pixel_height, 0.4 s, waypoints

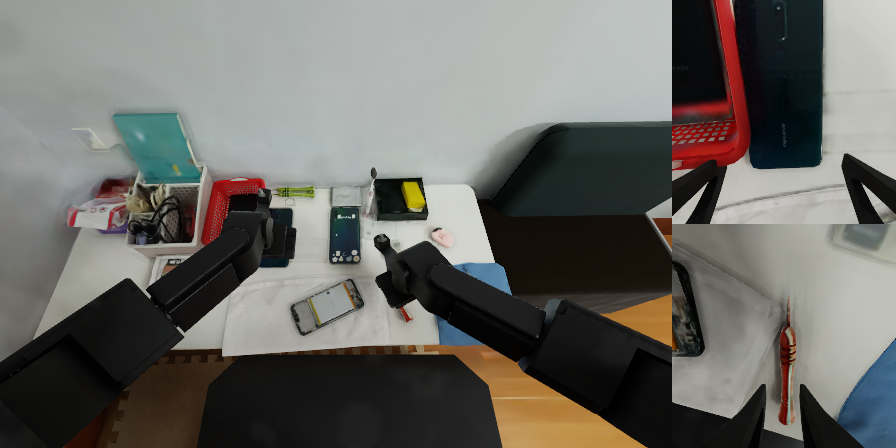R 131 632 192, -2 100 -1, 90 2 45, 25. L -154 619 299, 0 97 24, 100 1 -4, 90. Base. Camera 669, 0 86 50, 100 0 0

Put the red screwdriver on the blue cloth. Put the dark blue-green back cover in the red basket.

R400294038501499498501 L269249041500496500500 B500500500
